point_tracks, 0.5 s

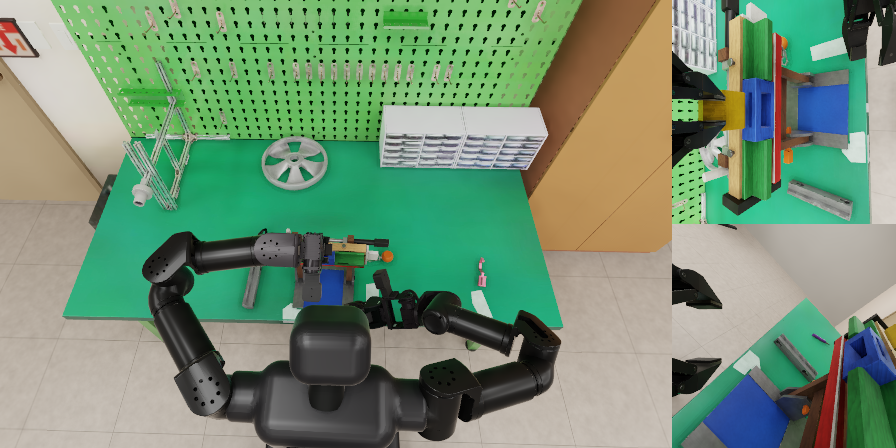R 23 279 1294, -87 11 48, 43 -29 85, 53. L -52 73 1218, 3 5 100, -100 -5 3, 22. Camera 1428, 0 -54 -84
0: (378.4, 312.4, 1.236)
1: (338.4, 318.5, 1.263)
2: (348.1, 307.4, 1.325)
10: (315.1, 249.1, 1.099)
11: (311.4, 248.3, 1.219)
12: (325.5, 249.1, 1.218)

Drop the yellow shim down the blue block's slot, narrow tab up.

0: (378.4, 312.4, 1.236)
1: (338.4, 318.5, 1.263)
2: (348.2, 307.4, 1.325)
10: (315.7, 251.6, 1.110)
11: (314.2, 250.3, 1.230)
12: (324.0, 250.8, 1.229)
